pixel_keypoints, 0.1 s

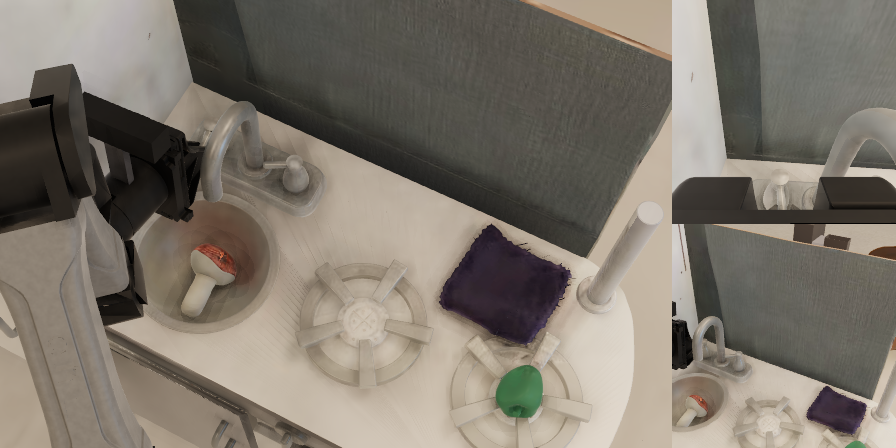R -143 -72 1039, 47 -66 59, 88 37 -29, 11. Camera 971, 0 -42 -91

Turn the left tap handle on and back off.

R298512499356393500383412497
